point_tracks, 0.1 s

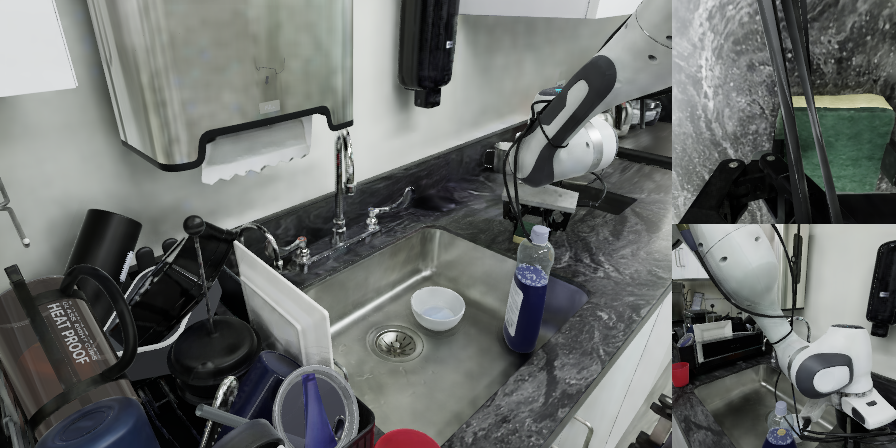R 453 27 1037, 12 80 59, -85 -22 47, 67. Camera 668, -2 -88 -47
0: (539.6, 192.0, 0.966)
1: (552.1, 240.1, 1.016)
2: (512.2, 231.2, 1.057)

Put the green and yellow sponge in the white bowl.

0: (541.3, 187.0, 0.958)
1: (544.2, 233.7, 1.017)
2: (522.4, 228.9, 1.040)
